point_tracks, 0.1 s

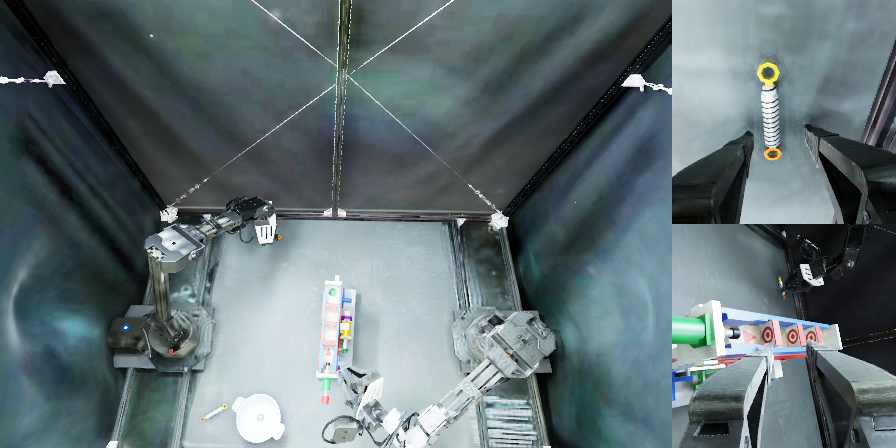R 13 342 913, -62 -47 62, 17 -86 -48, 22. L -218 39 1346, -1 43 90, -9 -90 43, 35. Camera 1244, 2 -45 -89
0: (376.8, 408.5, 0.839)
1: (340.0, 375.5, 0.924)
2: (343.2, 363.2, 0.903)
10: (267.9, 219.8, 1.238)
11: (272.9, 227.9, 1.358)
12: (273.3, 242.4, 1.334)

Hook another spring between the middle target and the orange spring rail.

0: (376.7, 408.5, 0.839)
1: (340.0, 375.4, 0.924)
2: (343.2, 363.3, 0.904)
10: (267.5, 221.4, 1.240)
11: (272.1, 229.7, 1.360)
12: (272.4, 244.2, 1.335)
